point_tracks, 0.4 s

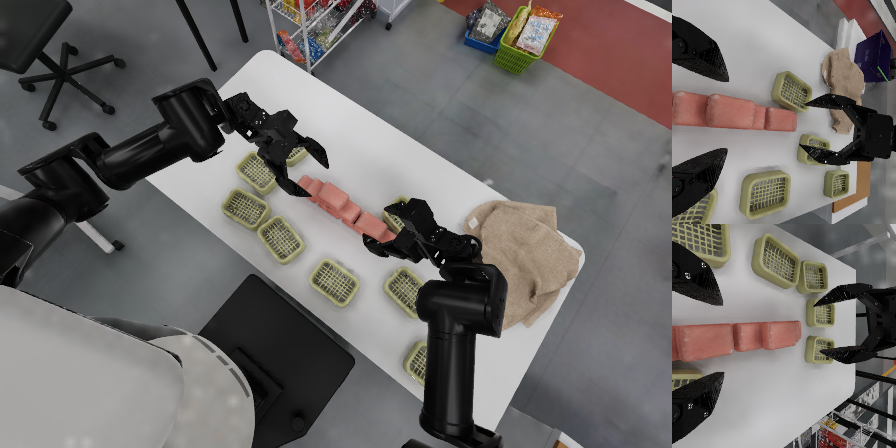R 94 -5 755, -54 -28 80, 65 -74 18, 79. L -40 -103 759, 65 51 56, -49 85 -21, 80. Camera 839, -1 -29 -96
0: (409.4, 237.0, 0.659)
1: (361.3, 236.9, 0.746)
2: (386.4, 207.1, 0.763)
10: (283.6, 151.3, 0.692)
11: (309.6, 199.1, 0.749)
12: (329.7, 166.3, 0.770)

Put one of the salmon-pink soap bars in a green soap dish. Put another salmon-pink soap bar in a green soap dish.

0: (410.4, 227.5, 0.672)
1: (363.2, 234.4, 0.757)
2: (384.3, 203.6, 0.780)
10: (303.1, 151.3, 0.690)
11: (321.4, 201.8, 0.747)
12: (345.0, 171.9, 0.769)
